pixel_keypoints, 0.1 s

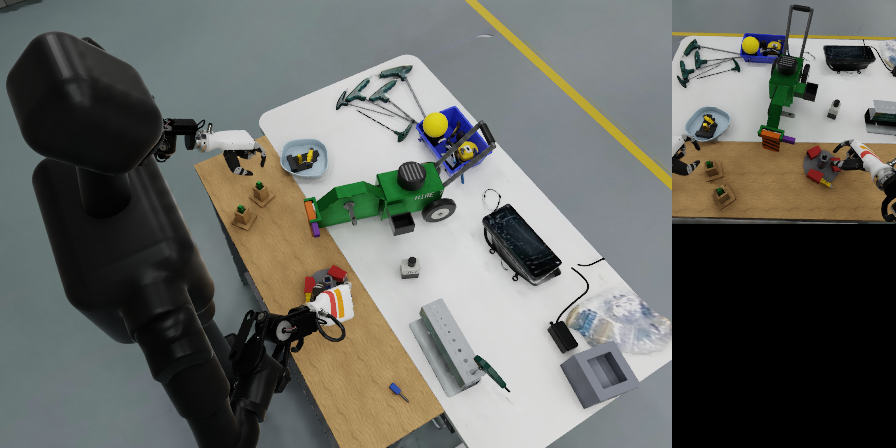R -17 145 1284, -16 -49 85, 98 -2 18, 34, tips -41 125 185, -43 179 203, -47 126 145, -65 132 133, -87 137 128. L -215 -147 1430, 53 75 39, 77 -62 14, 28, tips 36 107 196, 39 170 208, 41 119 149, 61 124 139, 84 127 136. Camera 1270, 0 -50 -86

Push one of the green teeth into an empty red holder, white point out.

R501636500481589499505588500t500501500 L389375508422421507411435506t500500500i500500500m500500500r500500500
